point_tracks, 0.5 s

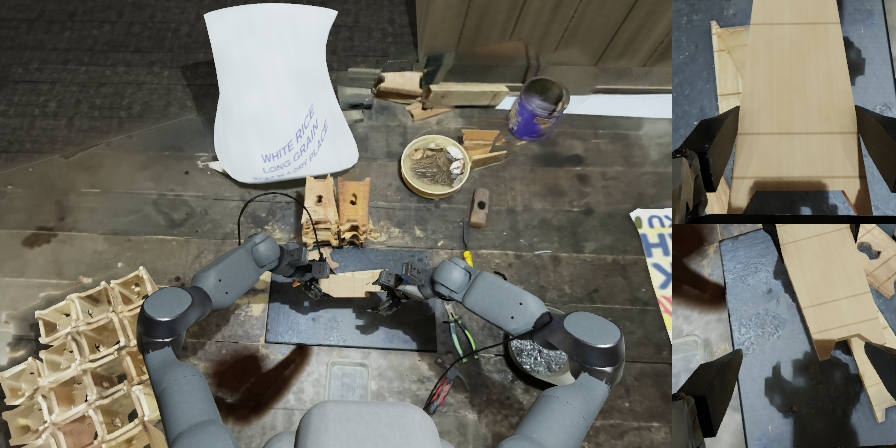R 101 210 1388, -62 26 74, 23 -84 49, 81. L -9 185 1445, 63 38 68, -7 90 -44, 71. Camera 1548, -1 -44 -90
0: (401.2, 290.0, 1.299)
1: (367.6, 313.0, 1.363)
2: (374.4, 281.1, 1.413)
10: (306.1, 273.2, 1.363)
11: (331.8, 300.4, 1.425)
12: (334.0, 271.3, 1.465)

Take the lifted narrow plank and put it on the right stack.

0: (402.4, 278.4, 1.311)
1: (369.8, 303.8, 1.372)
2: (373.1, 269.3, 1.420)
10: (306.0, 273.5, 1.364)
11: (331.9, 296.6, 1.431)
12: (333.5, 275.5, 1.460)
